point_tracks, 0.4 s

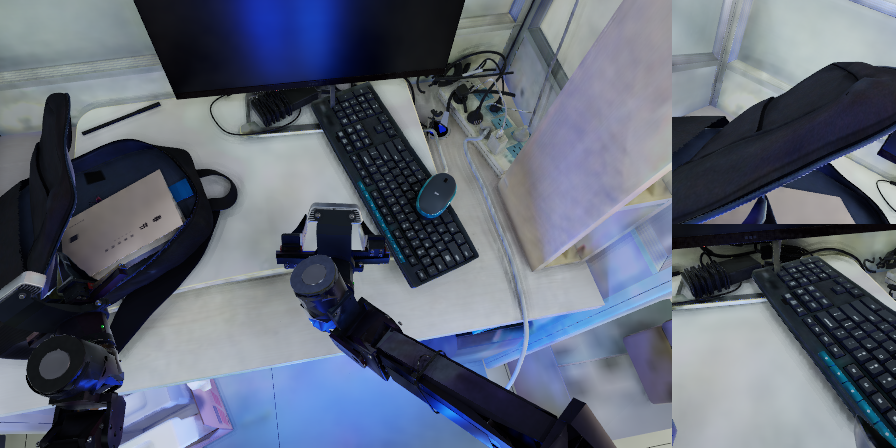R -5 -2 703, -1 -71 71, 100 2 3, 86. L -379 52 598, -51 -77 40, 79 -60 -14, 0. Camera 807, 1 -44 -90
0: (333.4, 281.3, 0.619)
1: (300.5, 221.9, 0.702)
2: (365.3, 223.1, 0.705)
10: (87.1, 336.3, 0.551)
11: (68.3, 257.1, 0.597)
12: (58.2, 265.5, 0.600)

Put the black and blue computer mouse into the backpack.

0: (358.3, 273.9, 0.626)
1: (339.4, 211.6, 0.714)
2: (403.2, 226.3, 0.706)
10: (87.0, 336.3, 0.551)
11: (68.3, 257.1, 0.597)
12: (58.2, 265.5, 0.600)
